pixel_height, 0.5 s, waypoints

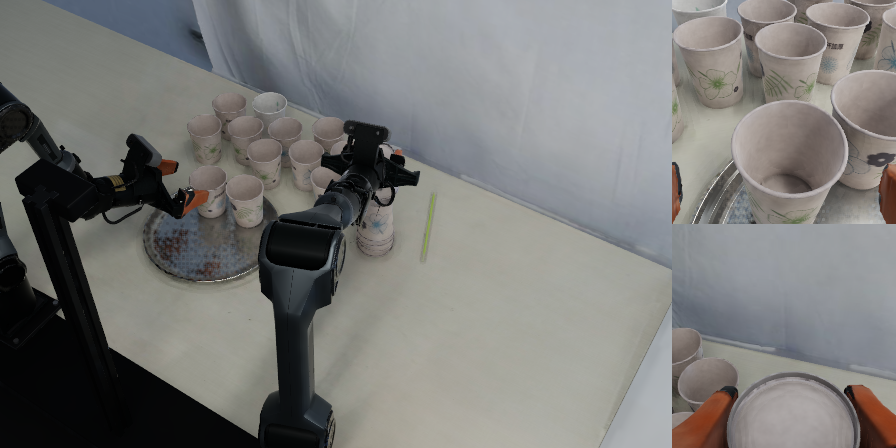R 77 998 1116, 28 35 89, 95 0 -30, 54. L -277 1115 1169, 71 39 58, 63 0 -78, 96. Camera 1215, 0 72 69, 100 0 0

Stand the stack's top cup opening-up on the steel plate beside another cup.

R373147231509503520495 L187159162485498485501
